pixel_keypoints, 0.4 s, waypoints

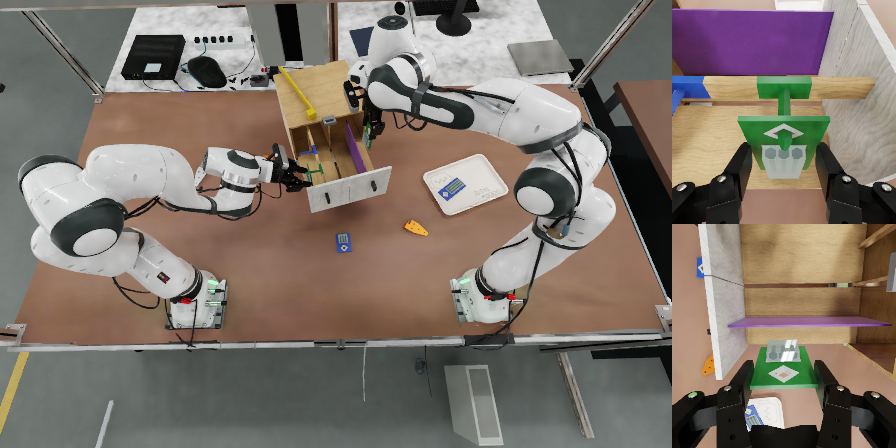R 109 -305 1036, -5 43 90, -27 -87 40, 57. L -104 -165 1137, 77 6 63, 28 87 -41, 55. Camera 1192, -2 -41 -91

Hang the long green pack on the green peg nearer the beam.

R539317500535367508532354492 L445422504478441505474420501
